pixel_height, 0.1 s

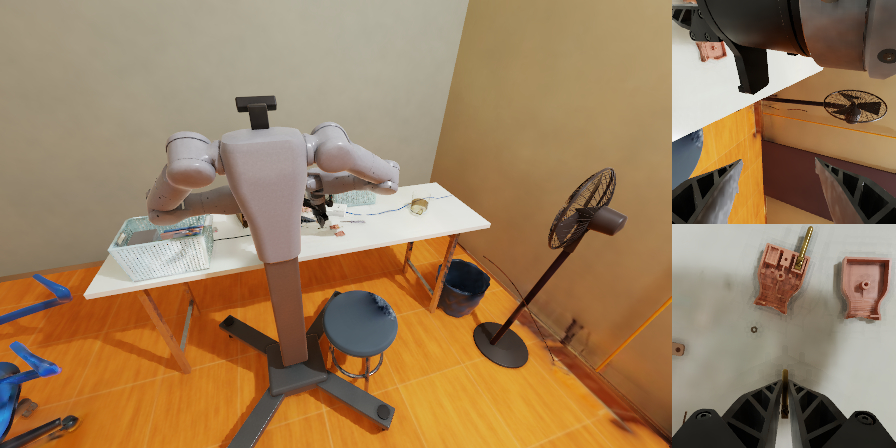R -66 745 1077, 11 99 6, 48 0 -88, 3. L -78 611 955, 90 43 9, 42 -90 13, 48. Camera 783, 0 56 83, 100 0 0

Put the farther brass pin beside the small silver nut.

R319228034502494498497 L317216172500500500501
